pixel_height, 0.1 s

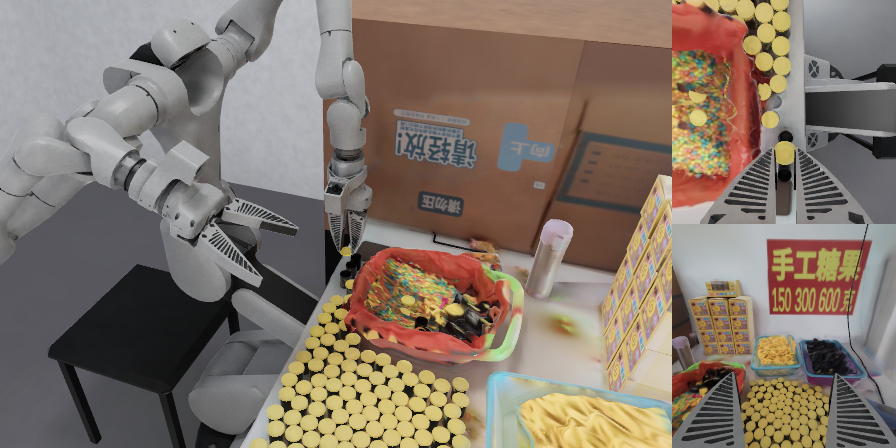R -95 518 679, 87 38 -31, -34 1 -94, 119. L 26 777 1043, 1 100 0, -94 1 34, 24. Camera 896, 0 56 83, 100 0 0

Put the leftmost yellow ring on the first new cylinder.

L346255094500500501495
